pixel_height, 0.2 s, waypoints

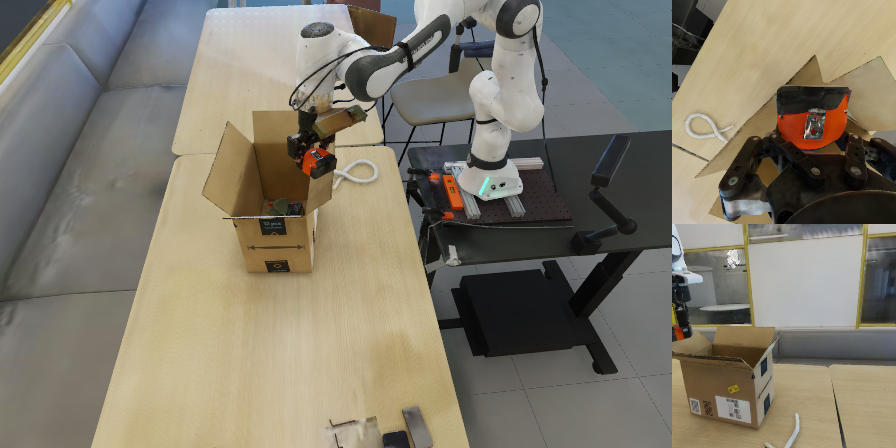R -69 719 871, -8 100 -4, -74 -8 -67, 72. Camera 1104, 0 74 67, 100 0 0

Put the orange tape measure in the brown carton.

R303164377500506497460
